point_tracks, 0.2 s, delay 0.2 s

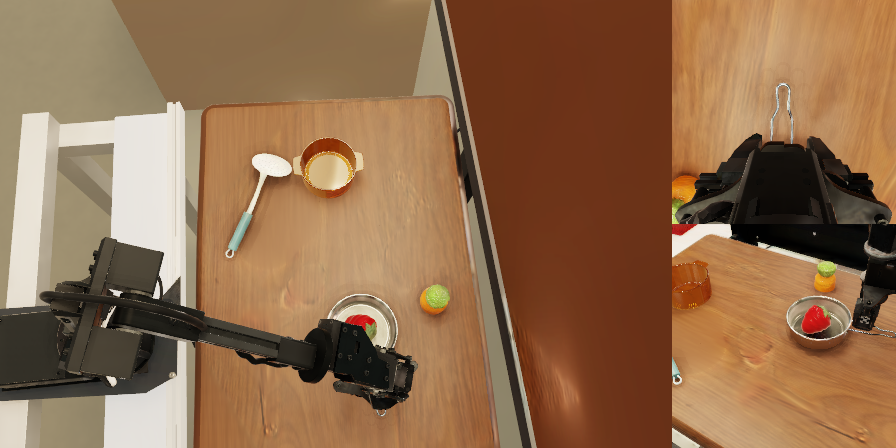R 47 192 746, 2 30 95, -97 24 -6, 38. Camera 829, 0 -30 -95
0: (378.6, 372.1, 0.632)
1: (396.0, 372.4, 0.748)
2: (351.2, 384.3, 0.745)

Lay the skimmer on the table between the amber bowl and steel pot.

0: (327.2, 305.2, 0.644)
1: (342.0, 303.1, 0.765)
2: (314.5, 340.4, 0.751)
